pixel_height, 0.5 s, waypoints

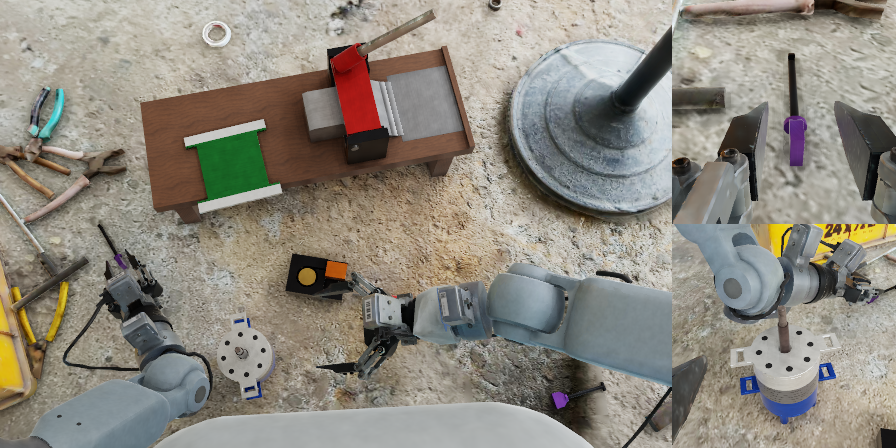R -30 948 133, -91 42 -5, -5 0 100, 101. L -389 1156 289, -49 41 77, 84 -1 54, 37. Camera 1197, 0 96 29, 100 0 0

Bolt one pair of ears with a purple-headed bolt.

R315331249500500500501 L122265014500499501499
